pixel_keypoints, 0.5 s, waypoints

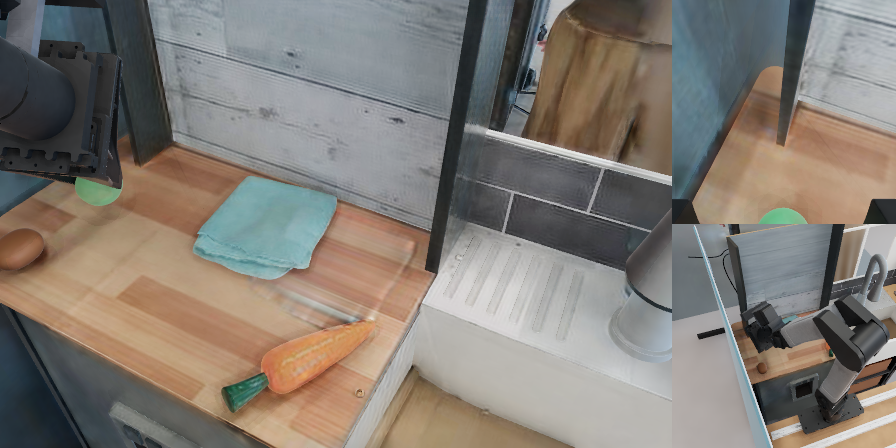R -219 -41 513, 9 7 99, 99 9 -9, 34. Camera 351, 1 -76 -65

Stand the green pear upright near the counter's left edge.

R182420527236456518285460523
